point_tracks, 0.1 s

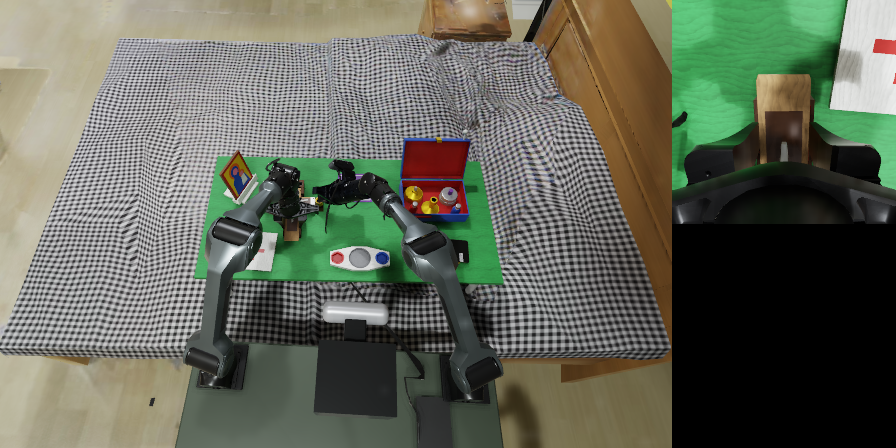R -47 -80 1209, -63 8 77, -77 -11 -63, 0. L -132 -1 1180, -2 54 84, -100 -1 -2, 43. Camera 1347, 2 -47 -88
0: (346.2, 192.4, 1.117)
1: (323.3, 198.6, 1.215)
2: (318.1, 197.6, 1.203)
10: (288.6, 199.9, 1.079)
11: (281.4, 223.5, 1.179)
12: (302.5, 223.7, 1.180)

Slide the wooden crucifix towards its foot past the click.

0: (347.4, 198.5, 1.134)
1: (325.8, 206.5, 1.234)
2: (320.6, 205.6, 1.222)
10: (288.2, 204.4, 1.075)
11: (288.4, 227.6, 1.176)
12: (295.1, 227.7, 1.176)
